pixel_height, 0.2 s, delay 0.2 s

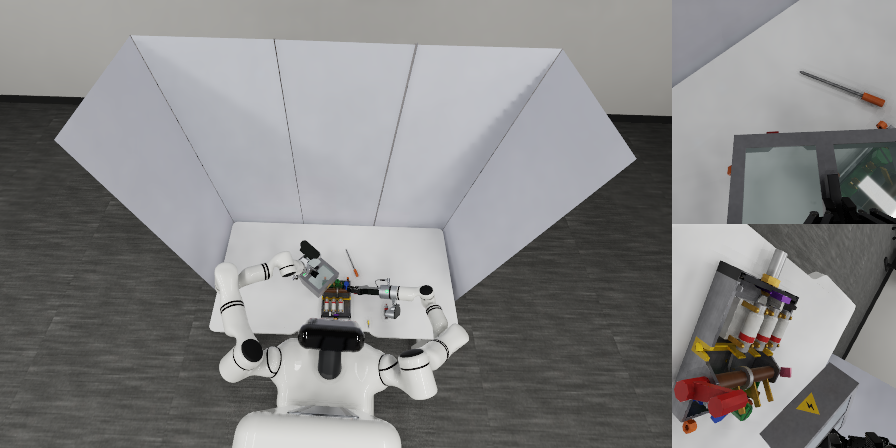R 85 1302 417, -90 39 21, -44 -77 -45, 25. L -87 1318 511, 24 92 31, 75 3 -66, 10. Camera 1504, 1 87 50, 100 -1 0

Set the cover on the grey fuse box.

R351289202500500500499 L323282197498555495490
